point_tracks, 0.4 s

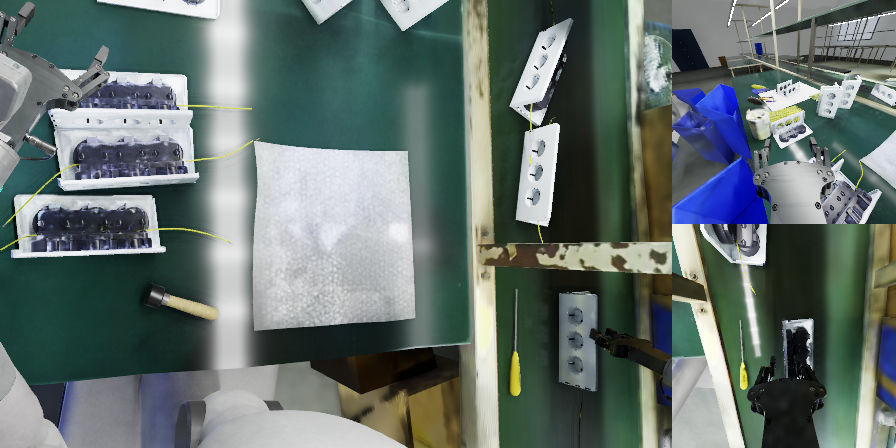R 505 209 1029, -40 -22 89, 91 5 42, 35. L -283 -191 570, 29 -86 43, 82 45 35, 70. Camera 851, 41 -4 -91
0: (665.7, 364.6, 0.922)
1: (595.6, 336.4, 1.017)
2: (616.2, 335.4, 1.040)
10: (-1.4, 130.3, 0.518)
11: (104.9, 63.6, 0.585)
12: (18.0, 13.7, 0.554)

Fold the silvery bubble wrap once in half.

0: (666.7, 362.7, 0.915)
1: (595.7, 332.8, 1.008)
2: (616.5, 331.1, 1.032)
